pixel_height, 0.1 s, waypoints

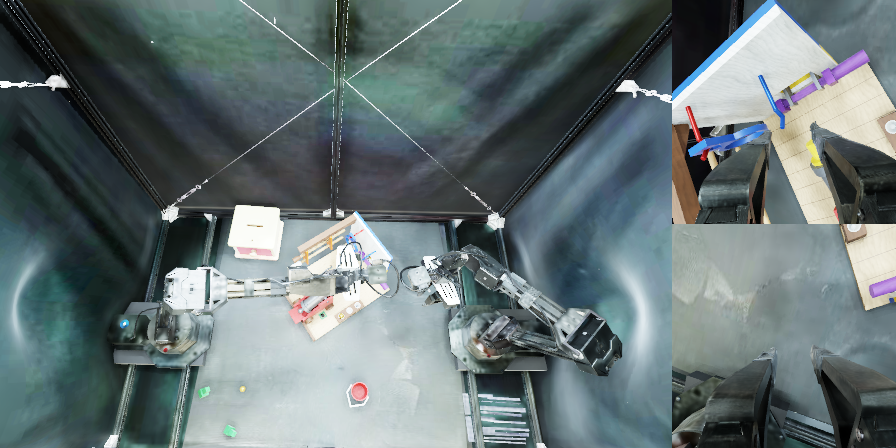R 272 1067 287, -36 89 -29, -28 19 94, 26. L 94 1050 384, 44 75 50, 15 48 -86, 30. Camera 1248, 2 90 44, 100 -2 0

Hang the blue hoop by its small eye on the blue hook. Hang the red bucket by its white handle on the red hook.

R419306181502508494501 L356256218485486494505
